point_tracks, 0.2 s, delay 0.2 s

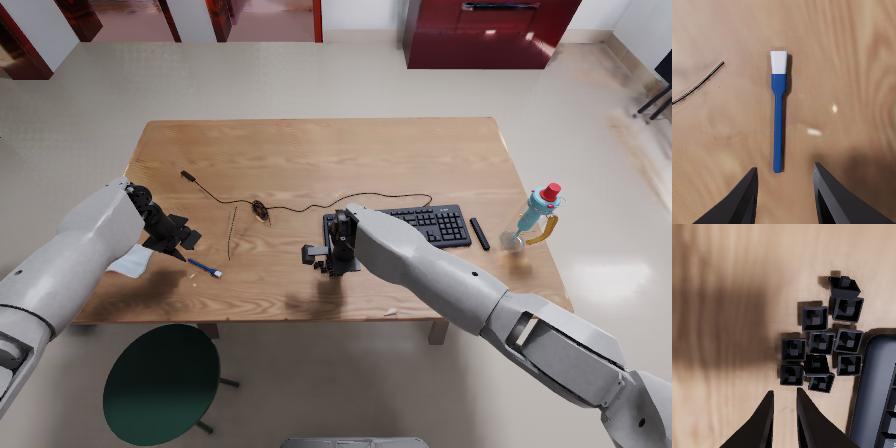R 13 119 883, -10 57 81, -12 -82 56, 14. L -393 75 868, 23 63 74, -41 75 -51, 34. Base. Head 0 56. Camera 842, 0 -56 -83
0: (346.3, 245.5, 0.785)
1: (341.6, 274.7, 0.873)
2: (340.0, 263.2, 0.893)
10: (156.9, 223.7, 0.779)
11: (179.2, 261.0, 0.854)
12: (192.4, 244.5, 0.882)
base: (0.000, 0.000, 0.000)
head: (0.000, 0.971)

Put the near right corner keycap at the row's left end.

0: (346.3, 244.4, 0.787)
1: (341.2, 273.1, 0.876)
2: (339.8, 261.7, 0.895)
10: (156.9, 223.7, 0.779)
11: (179.2, 261.0, 0.854)
12: (192.4, 244.6, 0.882)
